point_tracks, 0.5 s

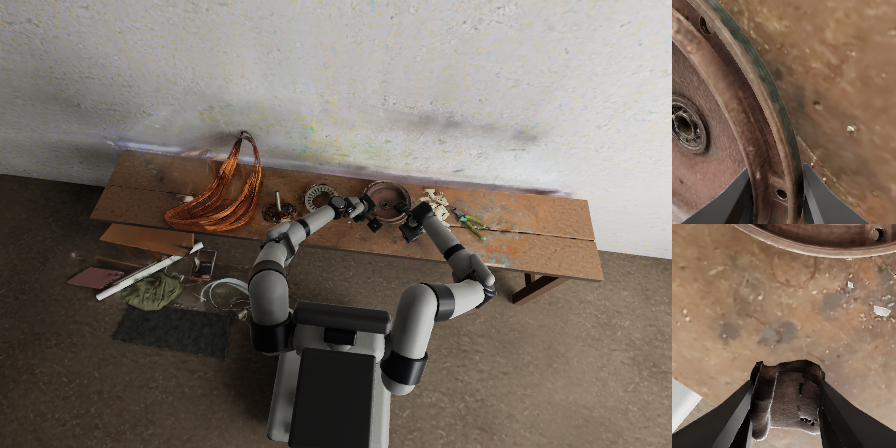R 277 40 1365, -8 35 93, 83 -49 25, 34. L 129 -46 1434, 39 17 91, -74 65 19, 24. Camera 1281, 2 -46 -89
0: (418.0, 223.4, 1.253)
1: (403.4, 238.1, 1.358)
2: (414.4, 231.0, 1.372)
10: (358.4, 206.2, 1.325)
11: (364.2, 216.2, 1.438)
12: (372.5, 209.0, 1.430)

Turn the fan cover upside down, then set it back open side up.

0: (415.1, 229.9, 1.280)
1: (404.1, 241.6, 1.390)
2: (408.1, 238.9, 1.395)
10: (358.4, 206.2, 1.325)
11: (366.5, 214.2, 1.436)
12: (370.3, 210.9, 1.432)
